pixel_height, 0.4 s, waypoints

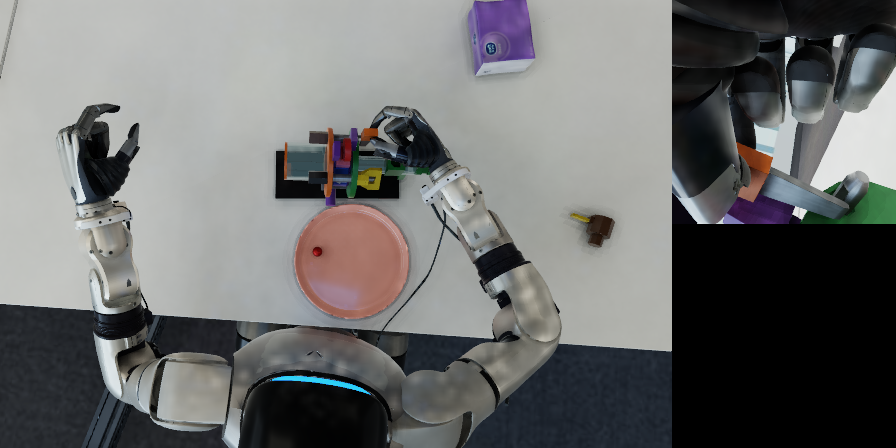R 51 719 217, -99 10 0, 0 -2 -100, 10, tips -9 -86 121, -11 -108 121, -1 -82 78, 13 -84 74, 29 -88 66. L -264 634 211, 71 -3 71, -60 -56 57, 23, tips 21 72 133, 19 108 131, 20 80 83, 32 82 74, 44 86 63. Camera 899, 0 99 12, 100 0 0

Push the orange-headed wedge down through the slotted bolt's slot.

R374127193504501502490i500500500r500500500 L125119266500500500503t500501500i500500500m500500500
